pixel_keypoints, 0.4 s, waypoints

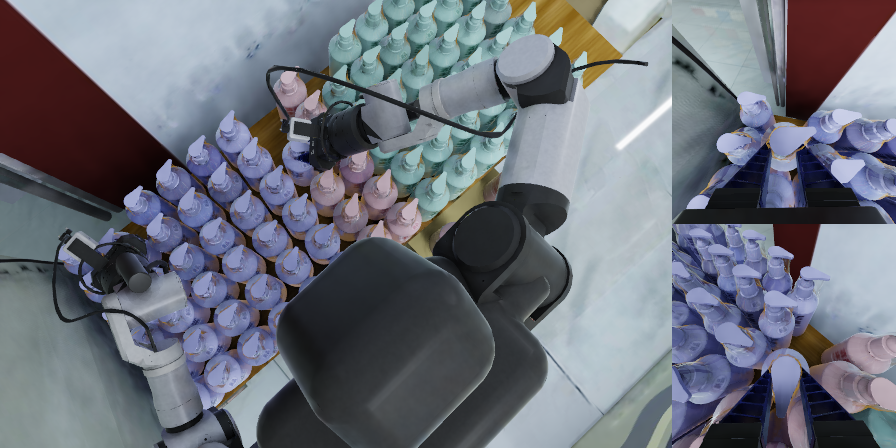R -86 -166 1077, -69 9 72, 4 -99 15, 34. L -470 50 1001, -58 -31 75, 60 -79 13, 33. Camera 1230, 0 -17 -99

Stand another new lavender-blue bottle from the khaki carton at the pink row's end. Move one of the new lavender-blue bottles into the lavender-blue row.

R499376507462399509463387504 L299577526288538522283549526
